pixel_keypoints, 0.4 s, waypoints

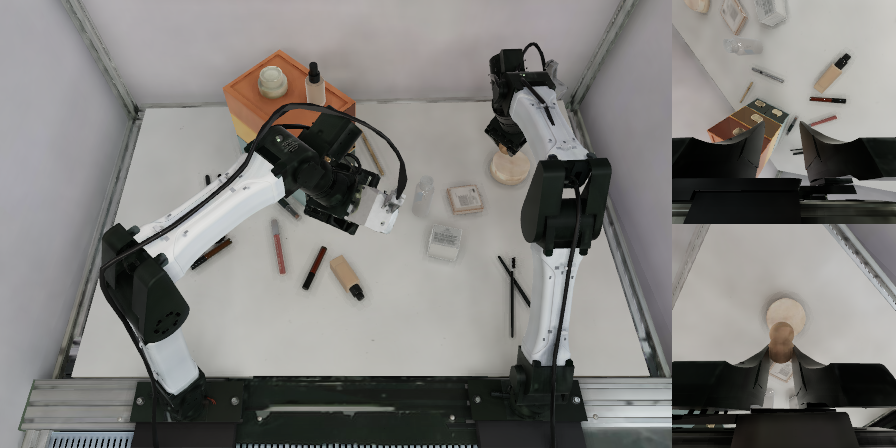R 375 -172 1059, 45 12 88, 63 67 -41, 31. L 11 -42 877, 46 27 85, -42 91 -6, 55. Camera 949, -3 -51 -86

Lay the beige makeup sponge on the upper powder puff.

R665362507667376503682395505 L504487541492545538523516549
